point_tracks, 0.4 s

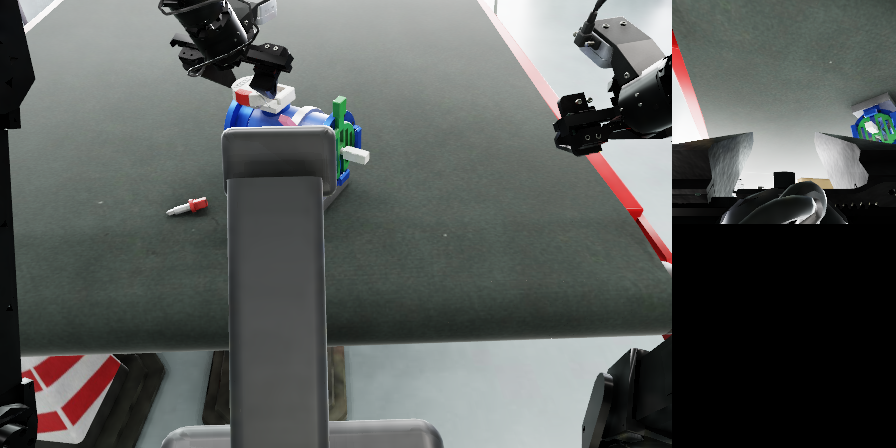R 276 -96 564, -17 17 97, -96 21 -21, 60. L -113 -184 693, 23 34 91, -89 -31 34, 60. Camera 507, -1 -75 -66
0: (673.0, 92.6, 0.448)
1: (614.7, 131.7, 0.572)
2: (553.6, 144.3, 0.556)
10: (213.1, 28.4, 0.584)
11: (229.3, 83.1, 0.707)
12: (277.8, 95.7, 0.679)

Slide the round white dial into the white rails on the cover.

0: (672.9, 92.6, 0.448)
1: (614.8, 131.8, 0.572)
2: (553.5, 144.3, 0.556)
10: (216.1, 32.0, 0.588)
11: (244.6, 89.1, 0.704)
12: (267.9, 95.2, 0.690)
